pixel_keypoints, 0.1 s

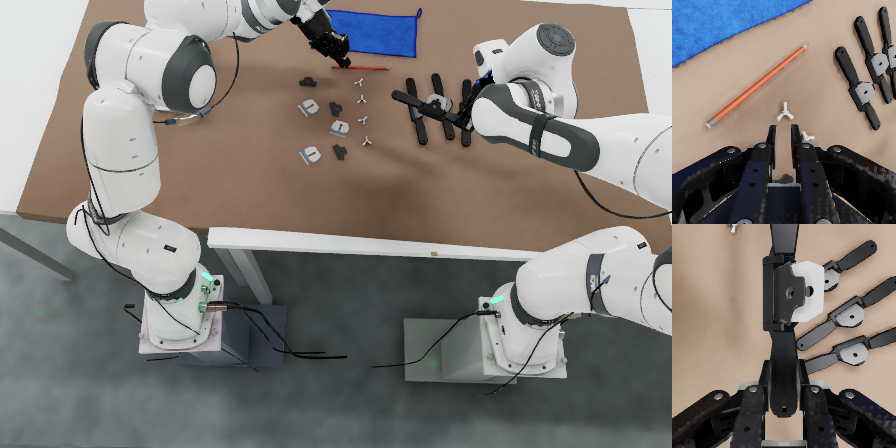R 289 -243 1142, -21 18 96, 44 -86 26, 24. L 21 -426 1302, 54 50 68, 65 26 -71, 16. Camera 1114, 1 -37 -93

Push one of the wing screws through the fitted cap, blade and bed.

R650310500623349503626338497 L483207499512259500503259500
